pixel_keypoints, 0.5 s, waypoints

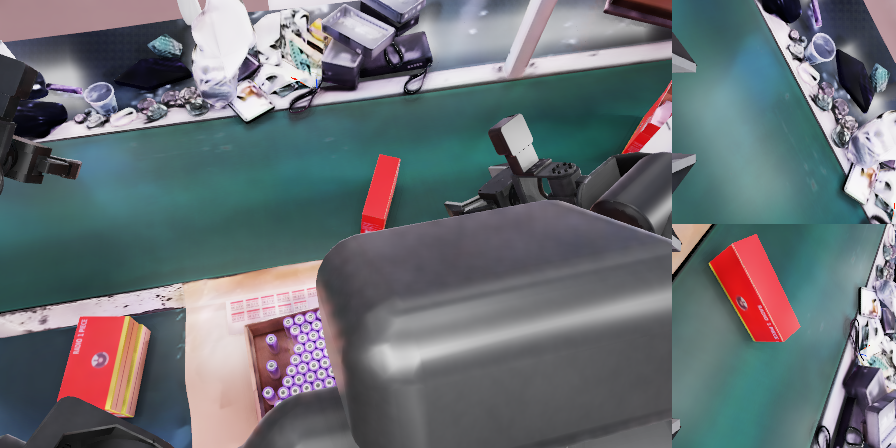R 227 -59 837, -46 -12 88, 76 -56 33, 107. L -450 -100 761, 2 -5 100, 94 33 0, 61. Camera 852, 0 -49 -87

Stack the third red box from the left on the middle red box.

R682455501603480500650421500 L187386514259410512215385512
